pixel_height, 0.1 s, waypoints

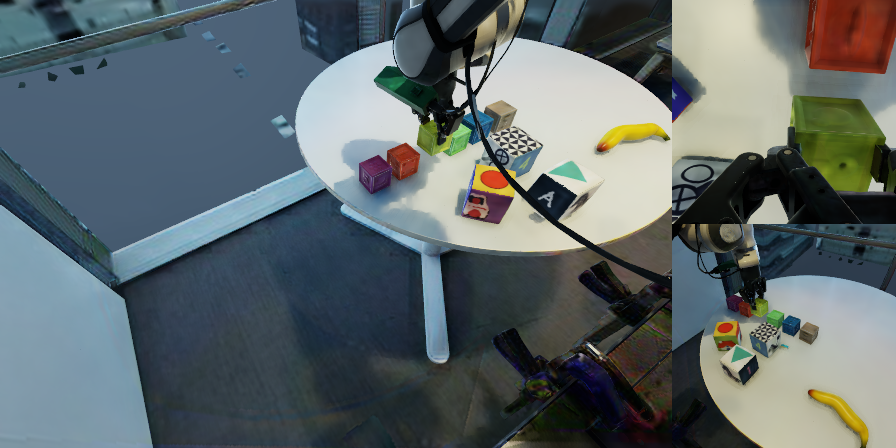R 189 448 610, 14 99 8, -53 1 85, 49. Camera 526, -5 78 63, 100 6 0

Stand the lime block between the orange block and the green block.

R429144045501504499460
